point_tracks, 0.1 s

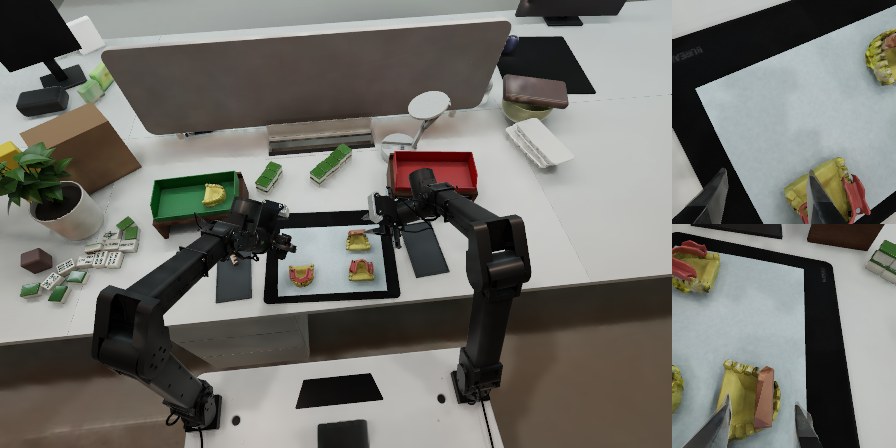R 87 2 945, -82 27 50, -7 -92 39, 38. L -144 52 910, 38 12 92, 89 24 -40, 47. Camera 887, -2 -54 -84
0: (408.7, 211.9, 0.885)
1: (369.0, 234.7, 0.934)
2: (366.8, 215.1, 0.957)
10: (253.8, 240.6, 0.800)
11: (291.8, 247.4, 0.897)
12: (270.7, 240.6, 0.924)

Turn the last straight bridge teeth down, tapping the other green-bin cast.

0: (410.0, 208.3, 0.869)
1: (369.4, 232.7, 0.912)
2: (368.5, 214.1, 0.945)
10: (245.2, 241.0, 0.793)
11: (278.9, 245.0, 0.900)
12: (259.3, 242.8, 0.916)
